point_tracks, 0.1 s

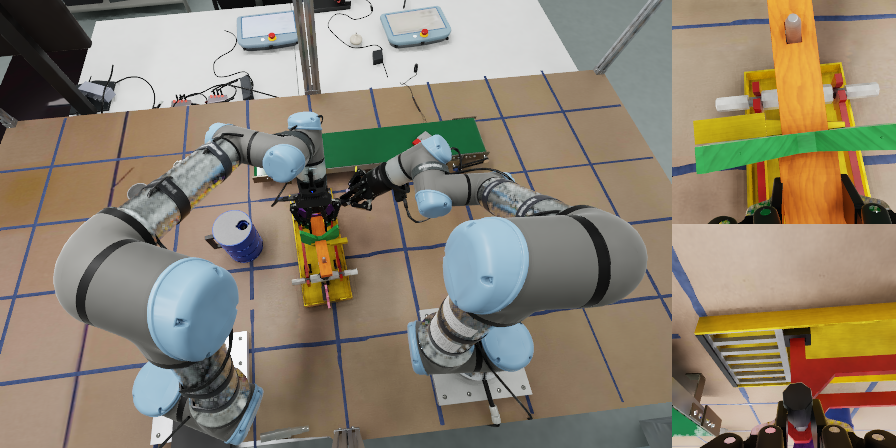R 27 -71 1017, -70 36 62, 10 90 -42, 18. L -49 18 953, 7 82 56, -99 11 -3, 39. Camera 1019, -2 -42 -91
0: (375.9, 182.9, 0.943)
1: (344.3, 194.8, 1.024)
2: (345.8, 206.0, 1.009)
10: (313.7, 193.1, 0.885)
11: (308.0, 231.5, 0.952)
12: (329.0, 229.2, 0.954)

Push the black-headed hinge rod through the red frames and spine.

0: (376.9, 183.6, 0.943)
1: (345.3, 198.2, 1.020)
2: (346.1, 204.1, 1.011)
10: (314.6, 192.6, 0.887)
11: (315.9, 230.1, 0.954)
12: (323.0, 229.3, 0.955)
